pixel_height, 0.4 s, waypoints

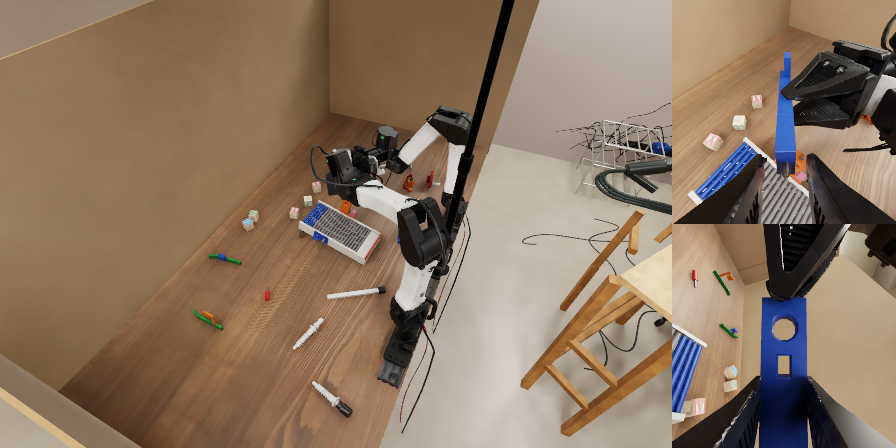R 20 806 1038, -81 -5 -58, -12 -96 25, 32. L 18 786 966, -5 50 86, 99 -9 11, 29. Camera 1046, 0 72 70, 100 0 0

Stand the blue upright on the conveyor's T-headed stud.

R342169239500500500468 L342177254500499499501
